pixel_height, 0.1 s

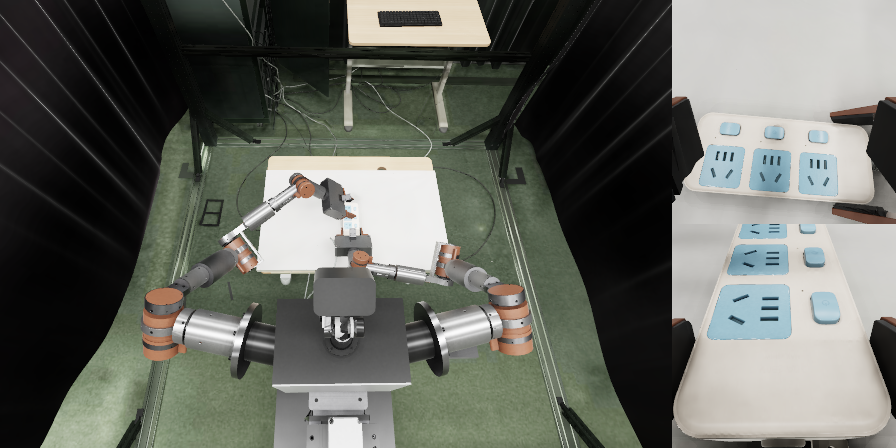R 94 1330 669, -1 51 86, 100 -1 1, 71. L 86 1239 731, 71 71 3, 9 -5 -99, 72. Camera 1360, 2 88 47, 100 -2 0

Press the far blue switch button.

R352232029500500500479 L353211101503507500499
